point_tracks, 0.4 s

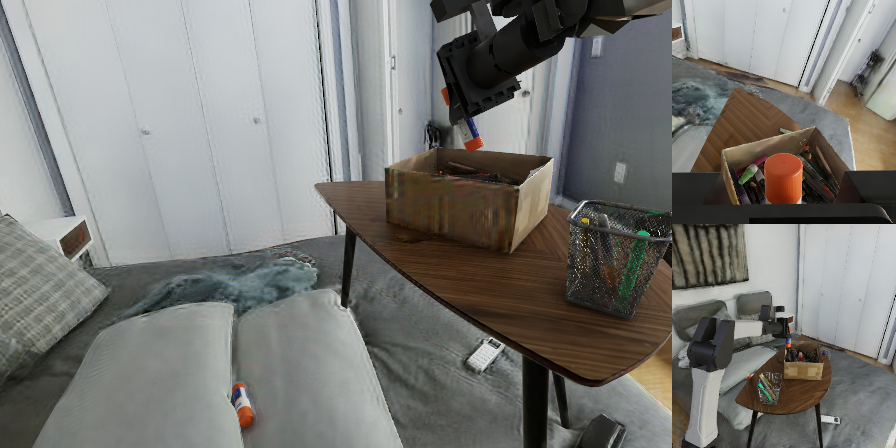R 192 -162 624, -23 1 97, 88 -43 22, 24. Camera 304, -6 -92 -39
0: (514.1, 91.9, 0.507)
1: (450.4, 122.7, 0.619)
2: (474.0, 112.0, 0.628)

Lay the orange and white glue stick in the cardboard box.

0: (535.7, 90.5, 0.561)
1: (474.1, 134.3, 0.666)
2: (488.0, 123.9, 0.680)
